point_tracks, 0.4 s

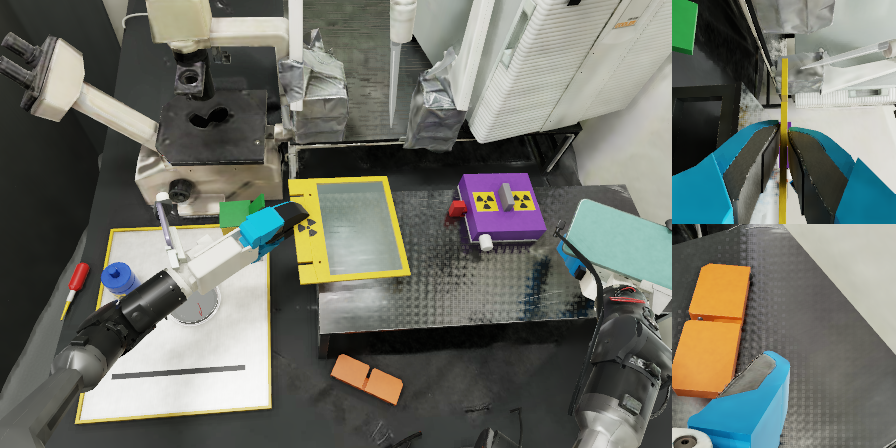R 424 50 774, 36 -29 89, 88 44 -21, 74. L -58 -18 763, 73 -51 45, 16 -51 -85, 5. Camera 856, 6 -51 -86
0: (602.0, 283.0, 0.667)
1: (563.4, 241.5, 0.784)
2: (619.5, 266.9, 0.764)
10: (240.0, 252.3, 0.709)
11: (301.2, 208.7, 0.752)
12: (299.7, 216.7, 0.773)

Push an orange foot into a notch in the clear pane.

0: (597.5, 276.9, 0.696)
1: (572.1, 242.8, 0.809)
2: (603.2, 257.3, 0.797)
10: (264.8, 232.0, 0.676)
11: (327.7, 185.6, 0.712)
12: (325.0, 190.6, 0.730)
